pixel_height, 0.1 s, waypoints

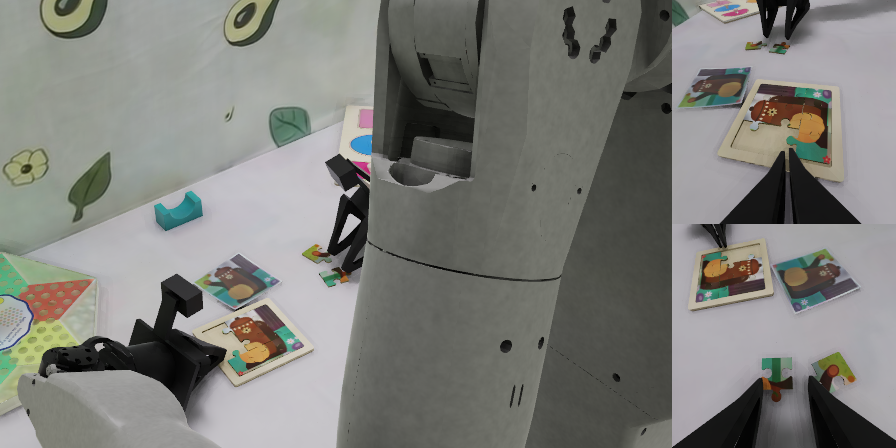R 10 799 983, -64 68 -35, -42 8 91, 38. L -140 806 807, 61 45 65, 73 1 -69, 4. Camera 823, 0 61 80, 100 0 0

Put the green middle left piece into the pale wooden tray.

R342258023499499501501 L217357016499500499499
